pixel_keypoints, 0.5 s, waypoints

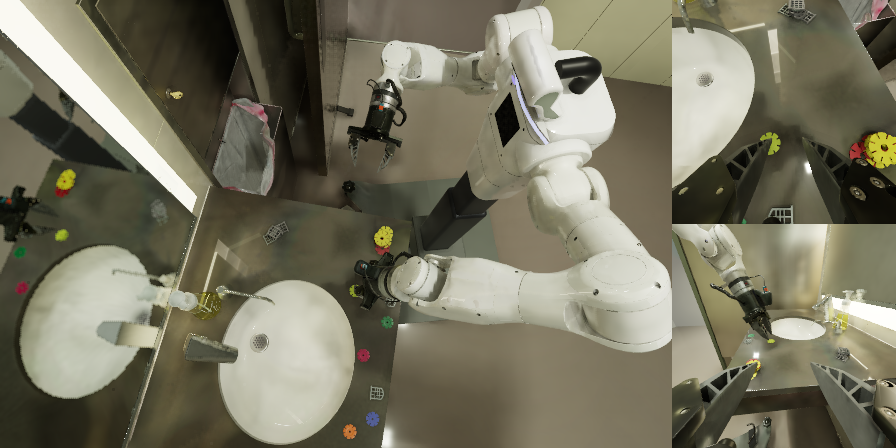R 82 -154 1027, -26 96 -4, -96 -26 9, 58. L 68 147 1030, -38 9 92, 44 -86 26, 41. Camera 1071, 0 -31 -95

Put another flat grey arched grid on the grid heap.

R543349500546420500516407500 L579613495557588496548624494
